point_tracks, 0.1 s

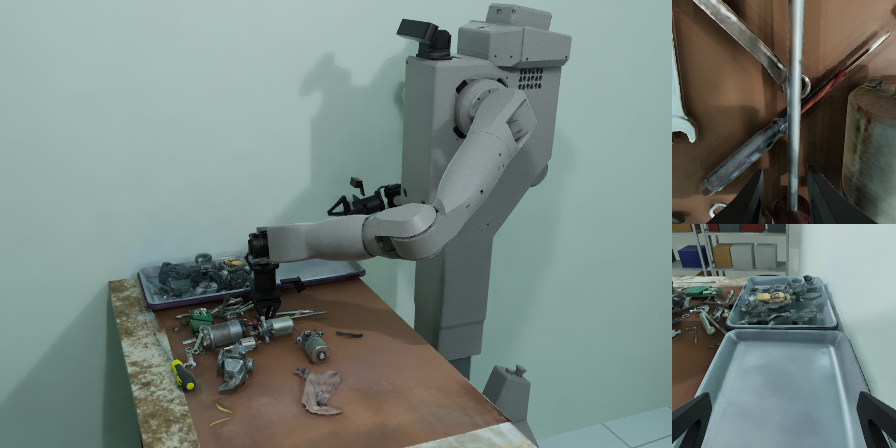R 1 -21 2119, -91 32 -26, -36 -32 87, 89. L -183 249 1777, 0 94 34, 31 32 -90, 27. Camera 868, 0 -94 -34
0: (370.7, 205.1, 2.150)
1: (342.8, 222.8, 2.071)
2: (330.1, 212.0, 2.167)
10: (264.6, 277.3, 1.736)
11: (268.0, 323.2, 1.756)
12: (264.2, 315.2, 1.798)

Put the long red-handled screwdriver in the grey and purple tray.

0: (370.7, 205.1, 2.150)
1: (342.8, 222.8, 2.071)
2: (330.0, 212.0, 2.167)
10: (264.5, 277.3, 1.737)
11: (266.9, 320.9, 1.769)
12: (265.2, 317.5, 1.787)
